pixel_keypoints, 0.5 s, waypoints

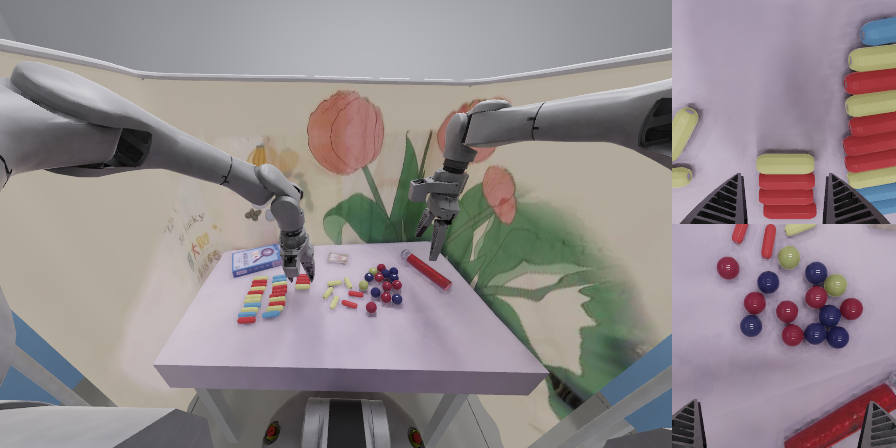R 283 67 658, -9 87 48, 3 -48 88, 119. L -122 191 735, -1 73 68, -100 0 -1, 60. Base. Camera 579, 1 -88 -48

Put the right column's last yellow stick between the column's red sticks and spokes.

R601481500 L463562522457591520476591520 B500500500
